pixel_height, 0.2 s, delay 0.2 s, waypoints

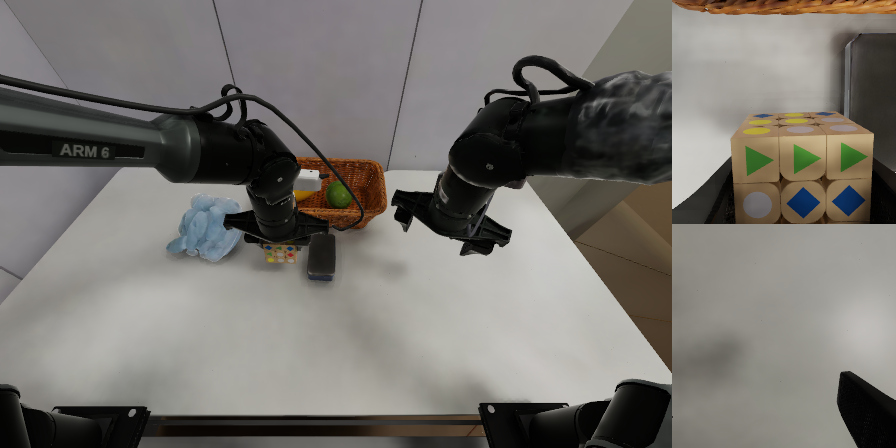R 178 339 274, 14 95 27, 88 1 -47, 91. L -91 387 290, -7 97 22, 100 7 0, 55. Camera 483, 2 75 66, 100 -2 0

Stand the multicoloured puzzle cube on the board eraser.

R507232178503526498501 L322239072498499502459
